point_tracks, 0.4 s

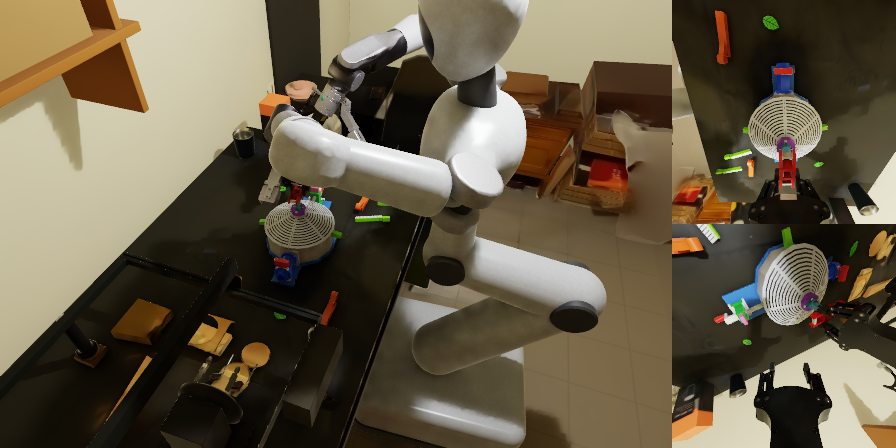R -104 -212 1276, -51 74 44, -42 24 -88, 53. L -105 -97 1226, 7 52 85, -96 -19 20, 27. Camera 976, 0 -72 -69
0: (320.5, 116.0, 1.223)
1: (306.1, 149.9, 1.308)
2: (293.7, 152.1, 1.244)
10: (291.6, 161.6, 1.124)
11: (290.6, 187.8, 1.230)
12: (306.4, 190.7, 1.221)

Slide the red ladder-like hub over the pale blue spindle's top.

0: (320.6, 116.0, 1.223)
1: (306.1, 149.9, 1.308)
2: (293.8, 152.2, 1.244)
10: (291.8, 163.6, 1.128)
11: (295.3, 190.4, 1.232)
12: (302.1, 191.7, 1.228)
